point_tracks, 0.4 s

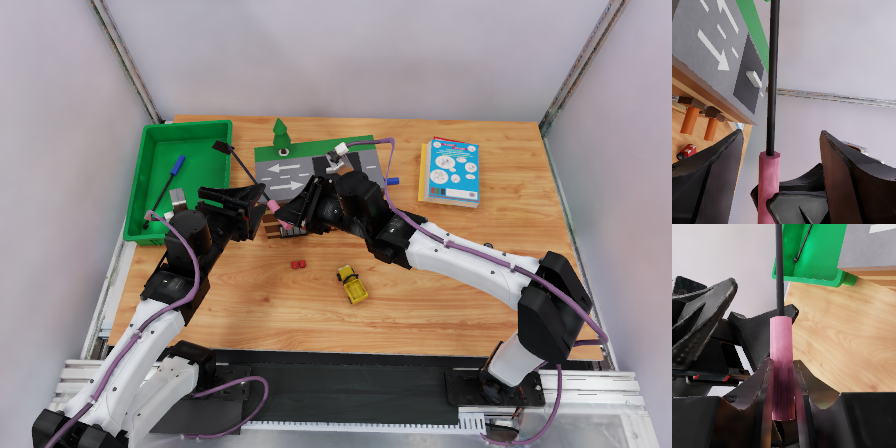R -100 -21 824, -80 -29 52, 49 17 85, 16. L -153 -52 838, 29 -71 65, 9 -65 -75, 54. Camera 960, 0 -51 -86
0: (333.6, 231.7, 0.761)
1: (278.3, 211.1, 0.808)
2: (289.4, 214.6, 0.839)
10: (230.9, 242.7, 0.760)
11: (257.2, 184.2, 0.810)
12: (259.0, 210.4, 0.865)

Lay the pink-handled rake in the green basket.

0: (333.6, 231.7, 0.761)
1: (280.8, 211.9, 0.815)
2: (287.0, 213.9, 0.832)
10: (233.7, 238.3, 0.778)
11: (259.1, 181.1, 0.828)
12: (259.4, 206.8, 0.884)
